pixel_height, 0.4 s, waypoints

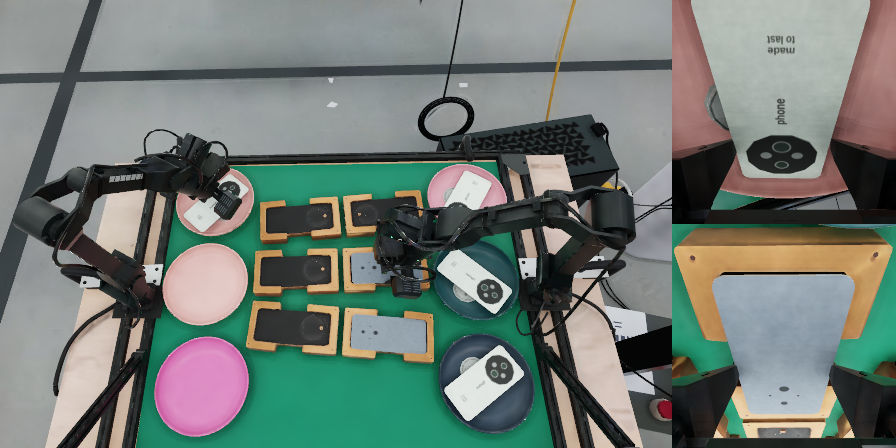R 104 952 337, -42 91 -1, 2 0 -100, 73. L -309 966 540, 28 91 31, -76 1 65, 79. Camera 989, -2 91 42, 100 2 0

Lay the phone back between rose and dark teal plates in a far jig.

R388266036500500499507 L223194022500500500461
